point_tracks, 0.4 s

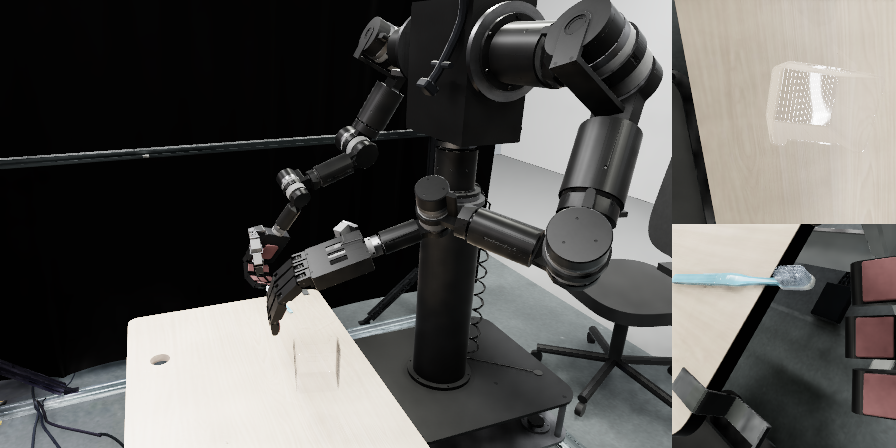R -255 186 1751, -68 54 -50, 24 80 55, 46, tips -26 91 162, -30 137 165, -36 160 142, -33 179 116. L -23 159 1211, -52 6 85, 46 -82 34, 117, tips -34 -91 164, 54 -217 211, 49 -244 186, 47 -262 154. Camera 804, 0 -94 -34
0: (286.6, 258.2, 1.811)
1: (258.0, 271.3, 1.733)
2: (264.2, 285.7, 1.769)
3: (-0.026, 0.091, 0.162)
4: (-0.030, 0.137, 0.165)
5: (-0.036, 0.160, 0.142)
6: (-0.033, 0.179, 0.116)
10: (354.2, 294.4, 1.109)
11: (339.6, 266.7, 1.234)
12: (312.2, 316.9, 1.188)
13: (-0.034, -0.091, 0.164)
14: (0.054, -0.217, 0.211)
15: (0.049, -0.244, 0.186)
16: (0.047, -0.262, 0.154)

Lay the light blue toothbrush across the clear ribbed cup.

0: (287.5, 263.4, 1.812)
1: (259.0, 276.8, 1.734)
2: (265.1, 291.0, 1.770)
3: (-0.027, 0.091, 0.162)
6: (-0.033, 0.180, 0.116)
10: (352.8, 295.2, 1.101)
11: (341.0, 268.4, 1.229)
12: (312.0, 318.1, 1.183)
13: (-0.034, -0.091, 0.165)
14: (0.053, -0.218, 0.212)
